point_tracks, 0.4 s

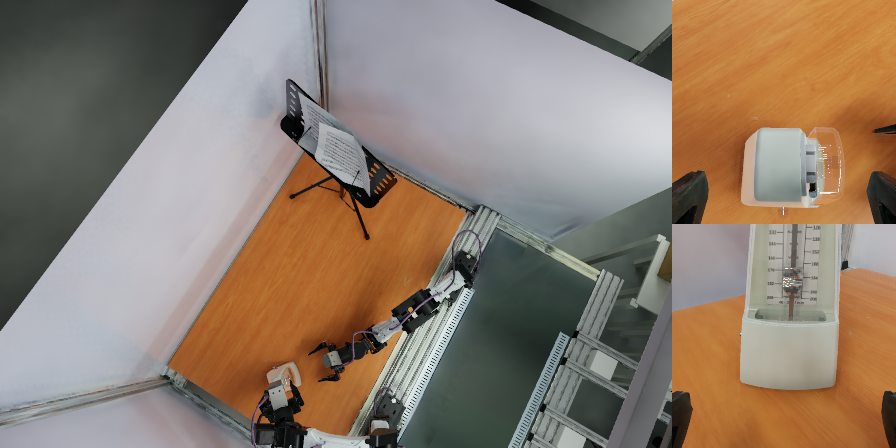R -70 509 1593, -92 40 5, -38 -90 21, 92. L -183 533 1438, -24 -46 85, 94 -34 8, 81. Camera 1734, 0 -25 -97
0: (347.0, 353.5, 1.587)
1: (322.2, 381.6, 1.582)
2: (310.5, 351.4, 1.605)
10: (284.5, 420.3, 1.335)
11: (294.0, 383.4, 1.442)
12: (264.5, 395.0, 1.434)

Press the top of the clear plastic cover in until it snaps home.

0: (348.8, 352.6, 1.569)
1: (323.2, 381.2, 1.559)
2: (311.6, 350.2, 1.584)
10: (284.3, 415.7, 1.355)
11: (294.0, 379.6, 1.461)
12: (265.1, 390.9, 1.455)
